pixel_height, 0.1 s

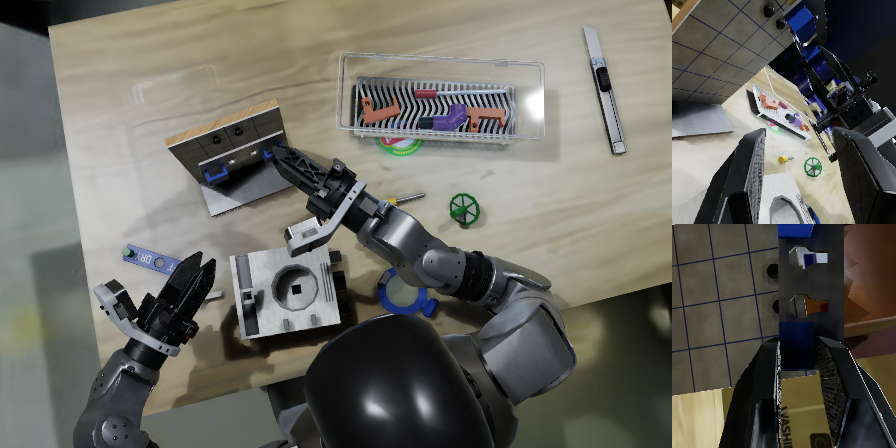R -69 756 212, -82 -5 57, 12 -99 10, 18. L -161 777 86, 51 2 86, 56 -76 -31, 36. Camera 931, 0 99 17, 100 0 0

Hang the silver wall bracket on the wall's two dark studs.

R276155171504503496482 L194265150497494504499
